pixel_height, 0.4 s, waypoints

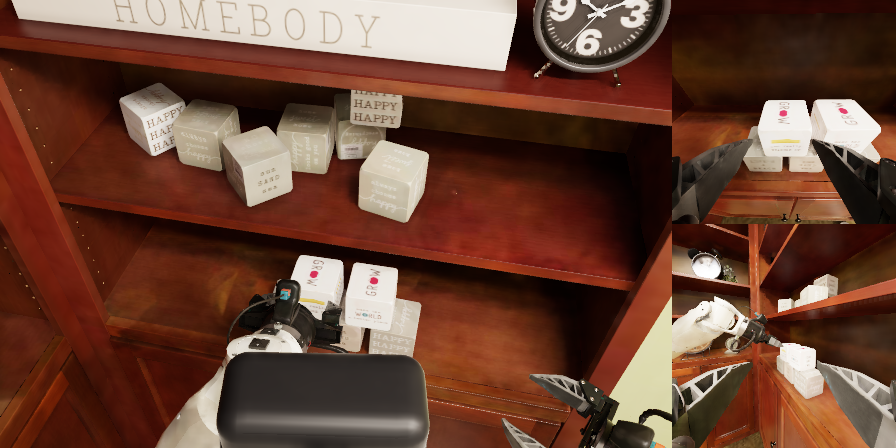R 236 699 385, -79 -9 60, 61 0 80, 85. L -48 736 579, 18 48 86, 98 0 -21, 80. Camera 889, 0 70 72, 100 0 0

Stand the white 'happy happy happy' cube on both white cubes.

R521406190500500500500 L325261296532498490505
